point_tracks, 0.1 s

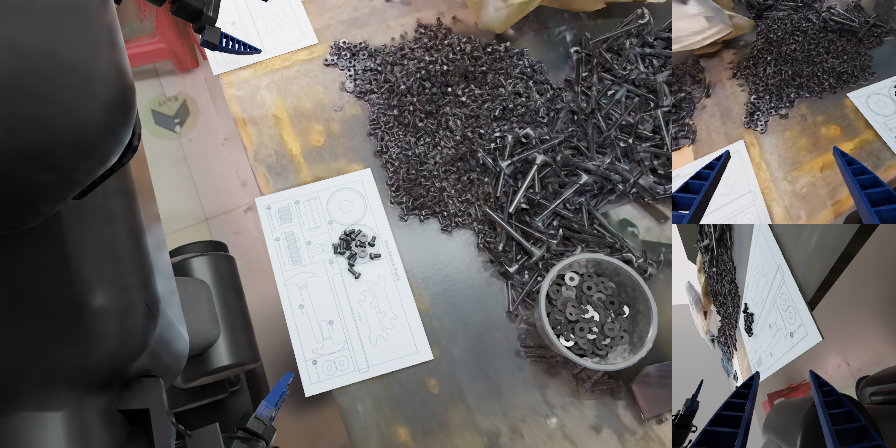R -85 262 861, 41 -59 69, -21 67 71, 50. L -137 -345 918, 81 23 53, -7 95 -30, 102. Camera 947, 0 -31 -95
0: (243.7, 452.6, 0.778)
1: (286.5, 376.3, 0.836)
2: (280.4, 396.1, 0.885)
10: (189.8, -8.9, 0.854)
11: (252.3, 53.9, 0.900)
12: (260.7, -5.3, 0.937)

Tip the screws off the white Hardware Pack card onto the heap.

0: (245.7, 451.1, 0.788)
1: (287.8, 375.5, 0.844)
2: (282.0, 394.9, 0.894)
